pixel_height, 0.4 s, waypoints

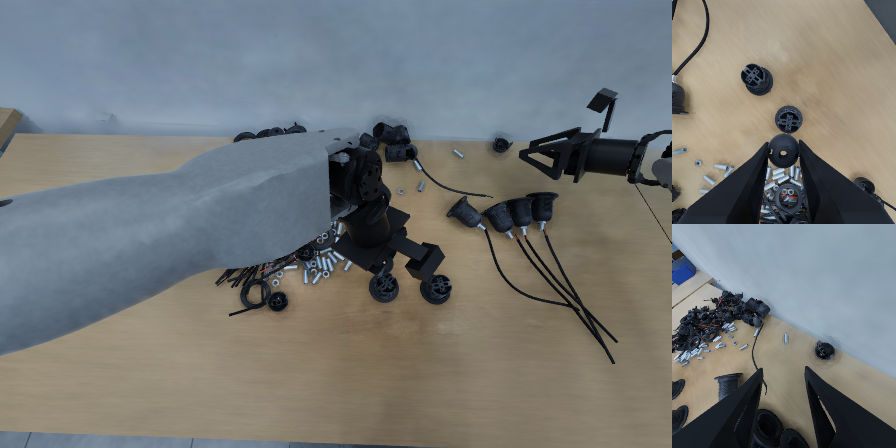R 370 472 374, -69 50 52, 71 33 62, 49. L 72 480 152, 30 93 -22, -64 3 -77, 36. Base. Head 0 62. Camera 573, -1 91 42, 100 1 0

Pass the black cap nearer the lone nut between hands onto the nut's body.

R529143077506502469501 L383264090500500500487 B500500500 E500500
